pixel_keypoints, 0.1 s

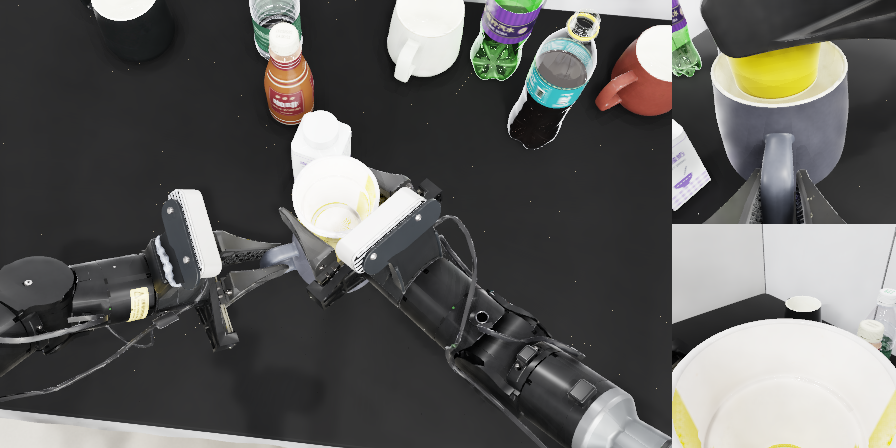R -13 -27 698, -68 -60 42, 72 -65 24, 64. L -63 35 758, 84 -14 52, 33 90 -28, 15. Camera 887, 0 -34 -94

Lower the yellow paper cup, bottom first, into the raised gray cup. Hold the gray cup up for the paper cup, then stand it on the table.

R581591522456510523519427521 L318587500440569503433539498
